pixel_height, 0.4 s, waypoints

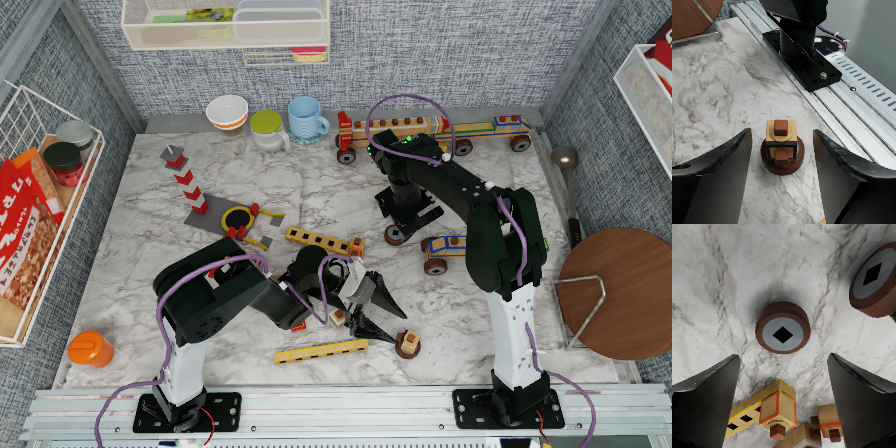R 127 800 504, 23 96 13, 49 1 -87, 73. L 97 765 253, 89 0 -45, -45 1 -89, 49. Camera 859, -2 84 54, 100 2 0

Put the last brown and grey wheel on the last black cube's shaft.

R398233018501501501501 L396326095500500500501
